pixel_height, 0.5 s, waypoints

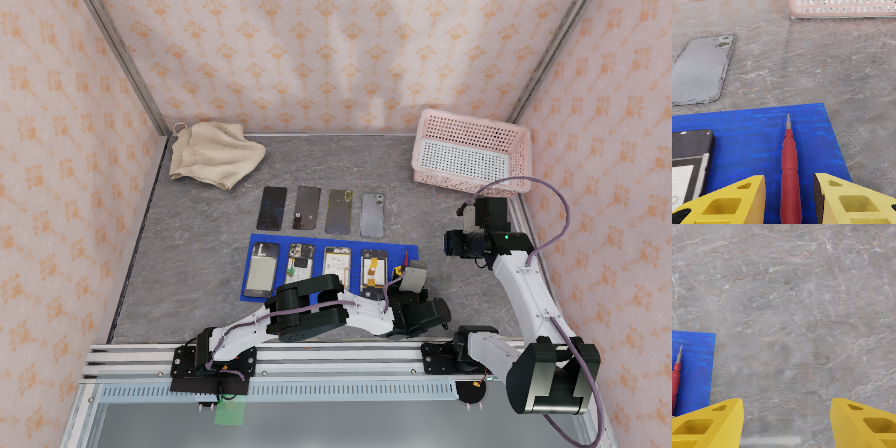R 330 826 429, -1 87 49, 100 1 0, 45. L 206 917 391, 14 31 94, 99 1 -15, 25. Camera 945, 1 86 50, 100 -2 0

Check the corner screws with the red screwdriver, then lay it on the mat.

R460243120500500500501 L408265128500503495555
